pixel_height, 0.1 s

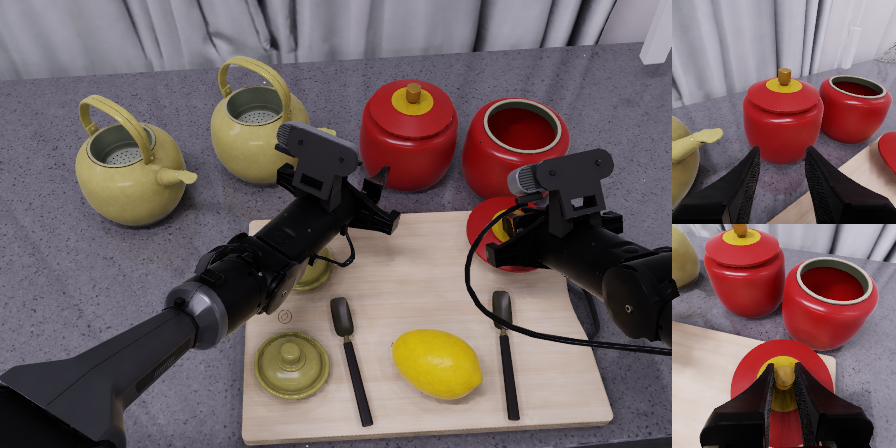R 206 555 418, -24 60 76, 95 0 30, 18. L 35 542 483, 49 28 83, 86 -1 -51, 39. Camera 641, 0 80 60, 100 0 0

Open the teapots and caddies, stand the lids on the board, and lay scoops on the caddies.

R513232059497500499486 L365174091499500501501
